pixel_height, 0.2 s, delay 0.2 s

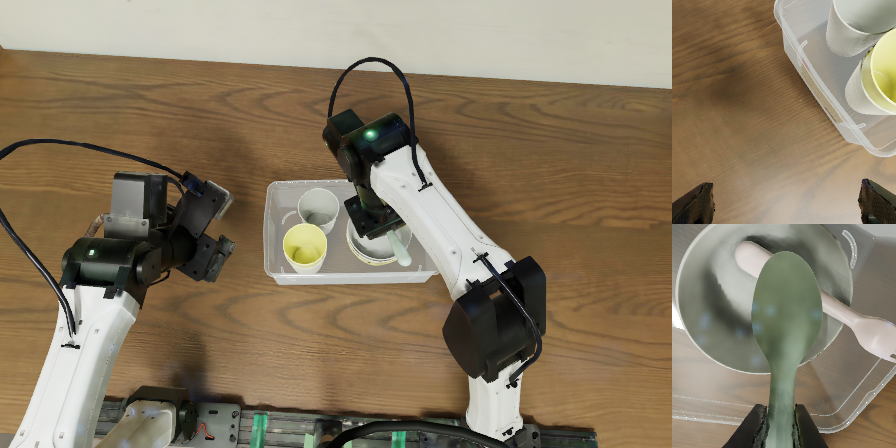R 100 750 296, 20 98 -3, 90 -18 40, 14. L -182 717 263, 27 85 45, 86 0 -52, 70. Camera 907, 2 93 37, 100 -2 0

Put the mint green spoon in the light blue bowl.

R390228159499501499486 L211238190500500500501
